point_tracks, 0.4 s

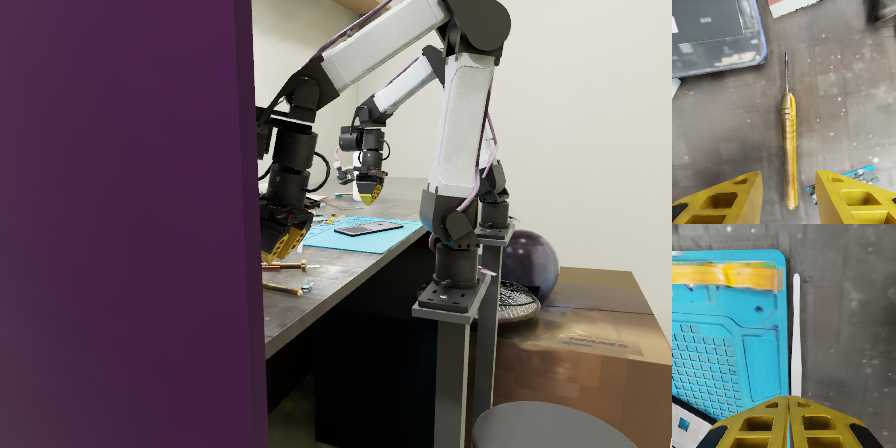R 87 -62 1323, -10 99 -1, 41 5 91, 0. L -93 45 736, -22 92 31, 50 -17 85, 27. Camera 250, -1 -98 -20
0: (372.3, 157.4, 1.324)
1: (366.6, 201.0, 1.314)
2: (369.2, 201.7, 1.332)
10: (289.4, 177.7, 0.698)
11: (283.4, 250.3, 0.756)
12: (264.6, 257.1, 0.716)

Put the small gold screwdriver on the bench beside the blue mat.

0: (372.6, 157.5, 1.324)
1: (367.3, 201.1, 1.313)
2: (369.9, 201.8, 1.331)
10: (290.5, 177.5, 0.698)
11: (285.2, 250.0, 0.756)
12: (266.9, 257.0, 0.717)
